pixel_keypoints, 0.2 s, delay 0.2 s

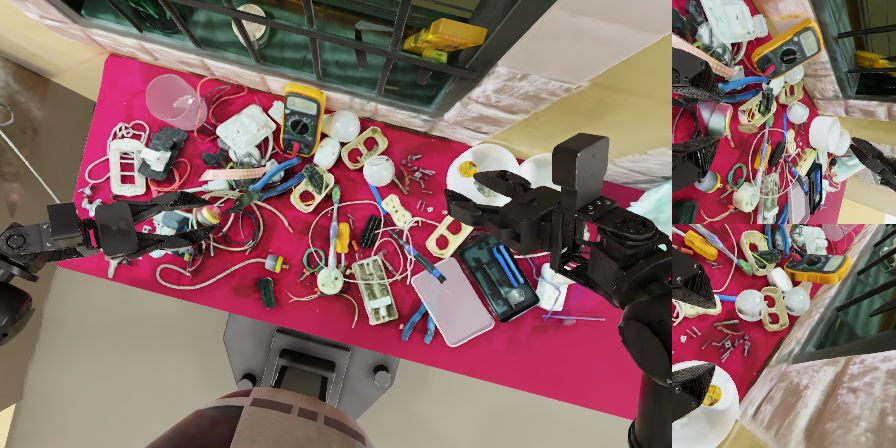R 204 -63 600, -40 -42 82, 88 -44 20, 55. L -222 -14 646, 86 -19 47, 26 96 -10, 36. Camera 760, -2 0 -100

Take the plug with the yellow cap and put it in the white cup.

R666495467587459464628434475 L333496512409490491408473485
